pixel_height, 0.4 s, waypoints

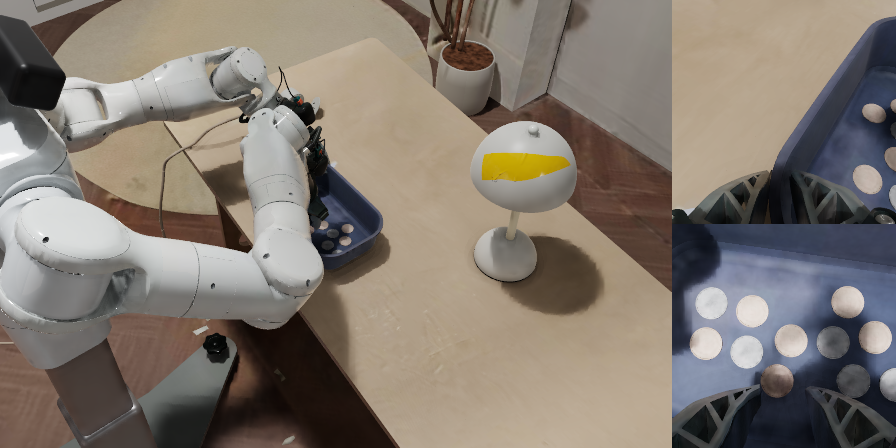R -56 1054 971, 18 97 18, 70 0 -72, 34. L -28 1039 1101, 65 71 -28, -36 -4 -93, 11. Camera 1086, 0 74 67, 100 0 0

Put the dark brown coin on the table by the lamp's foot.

R306229003499500499499 L322167047500500500493
